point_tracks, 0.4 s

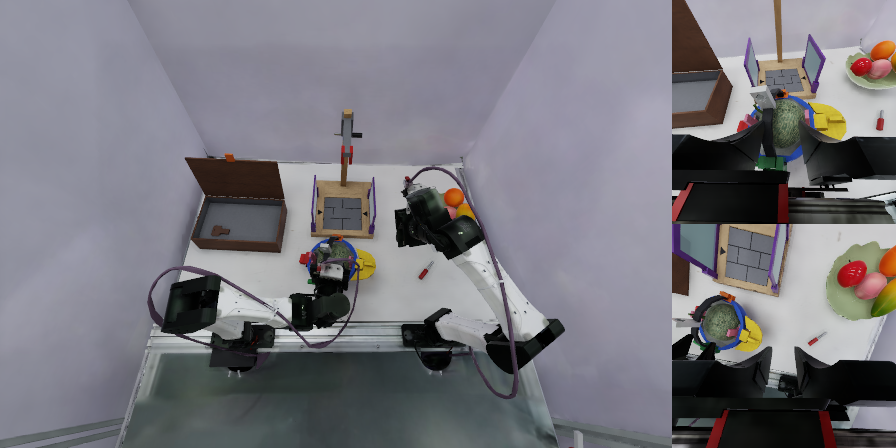R 202 32 804, -14 -13 98, 98 -15 12, 39. L -10 124 852, 15 -79 60, 99 14 -6, 57. Camera 973, 2 -50 -87
0: (424.3, 243.0, 0.686)
1: (395.8, 236.6, 0.800)
2: (415.0, 233.5, 0.807)
10: (326.2, 301.4, 0.781)
11: (345.3, 266.1, 0.850)
12: (320.5, 262.3, 0.855)

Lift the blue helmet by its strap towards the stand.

0: (424.3, 243.0, 0.686)
1: (395.7, 236.6, 0.800)
2: (415.1, 233.4, 0.807)
10: (323.5, 299.2, 0.788)
11: (343.5, 264.6, 0.856)
12: (318.9, 261.3, 0.867)
